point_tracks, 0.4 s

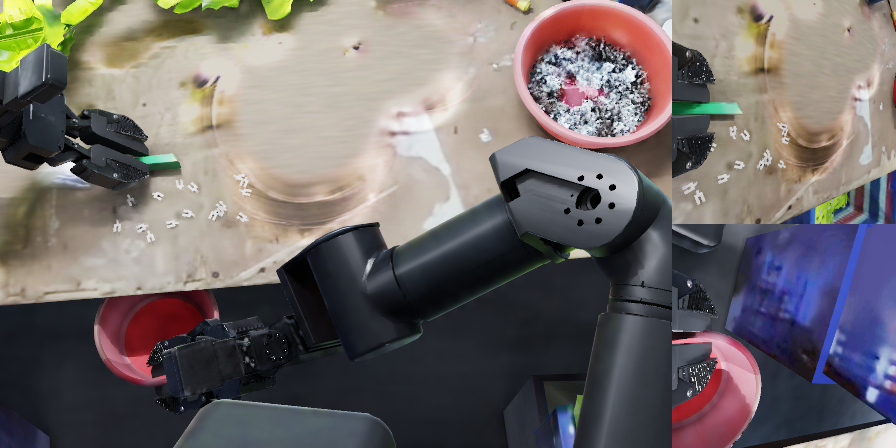R -202 182 1183, -71 27 65, -26 -96 12, 10. L -236 -78 1208, 72 22 66, 9 91 -40, 12. Camera 1115, 0 -38 -93
0: (229.1, 360.7, 1.105)
1: (165.9, 392.4, 1.181)
2: (159.9, 367.4, 1.185)
10: (46.0, 130.2, 1.128)
11: (137.6, 170.3, 1.201)
12: (137.2, 146.4, 1.214)

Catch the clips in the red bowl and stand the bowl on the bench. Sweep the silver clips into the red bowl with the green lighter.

0: (226.6, 349.7, 1.110)
1: (162.7, 377.2, 1.186)
2: (158.8, 360.5, 1.189)
10: (48.9, 133.9, 1.134)
11: (139.7, 171.8, 1.208)
12: (139.4, 152.1, 1.219)
